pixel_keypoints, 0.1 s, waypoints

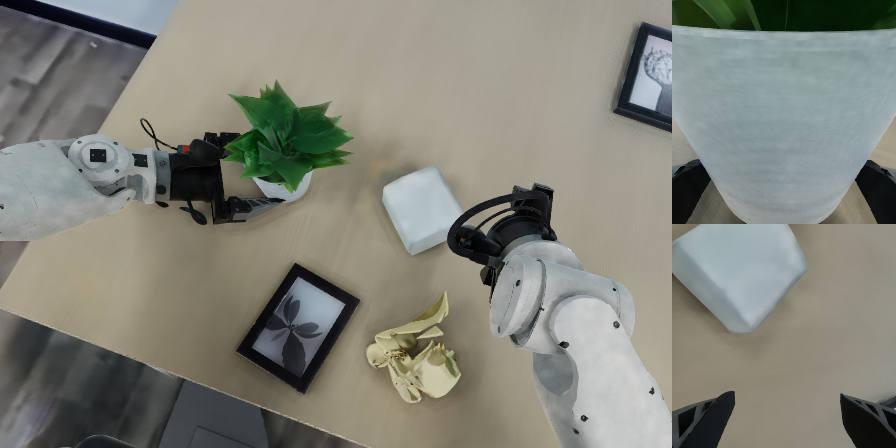R 223 3 719, 10 -28 95, 26 -92 -30, 62. L -102 -72 880, 92 -1 39, 18 90 -39, 79. Camera 797, 0 -40 -91

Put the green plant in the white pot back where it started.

R695552501662544500683462502 L358433500440471503432399498
